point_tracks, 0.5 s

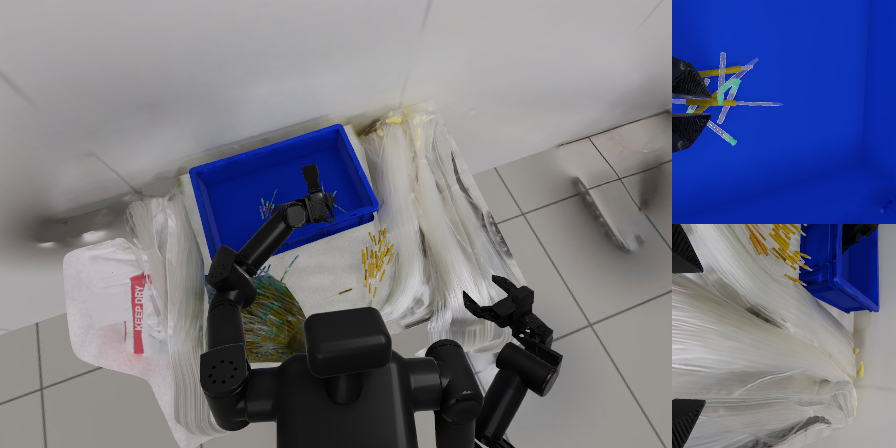R 426 180 1172, -39 -47 79, 89 -40 20, 103. L -38 -85 1395, 9 -12 99, 97 -23 -11, 14. Camera 1297, 1 -38 -92
0: (503.1, 307.7, 1.077)
1: (457.8, 291.2, 1.160)
2: (490.7, 273.9, 1.184)
10: (321.5, 203.0, 1.276)
11: (330.1, 199.7, 1.393)
12: (321.2, 201.9, 1.397)

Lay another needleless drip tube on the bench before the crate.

10: (321.4, 203.7, 1.283)
11: (329.5, 200.3, 1.400)
12: (320.8, 202.4, 1.404)
